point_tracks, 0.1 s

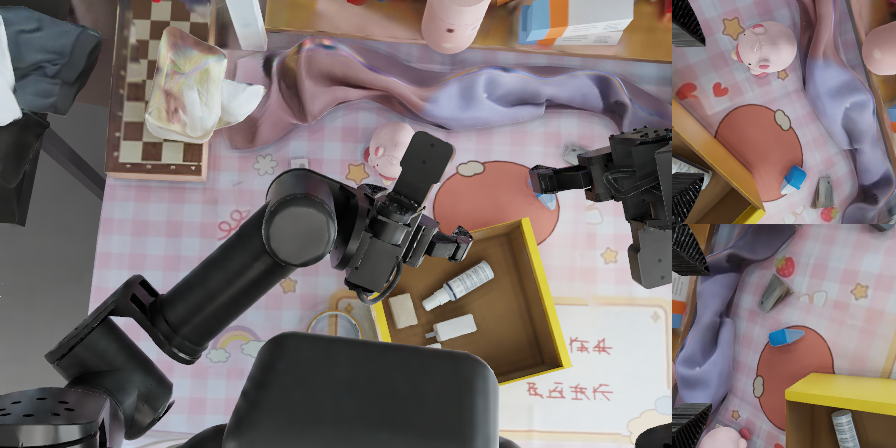R 315 -80 1088, -8 -14 99, -96 26 -4, 105. L 114 -13 1124, 29 -16 94, 87 45 -19, 104. Camera 1263, 0 -16 -99
0: (615.7, 169.6, 0.970)
1: (624.0, 149.9, 1.091)
2: (532.3, 174.8, 1.086)
10: (401.1, 229.1, 1.011)
11: (462.3, 235.2, 1.112)
12: (380.2, 193.7, 1.136)

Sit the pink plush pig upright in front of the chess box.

0: (615.7, 169.7, 0.970)
1: (623.9, 150.0, 1.091)
2: (532.3, 174.9, 1.086)
10: (392.4, 204.5, 1.022)
11: (452.0, 206.1, 1.124)
12: (366.7, 176.7, 1.147)
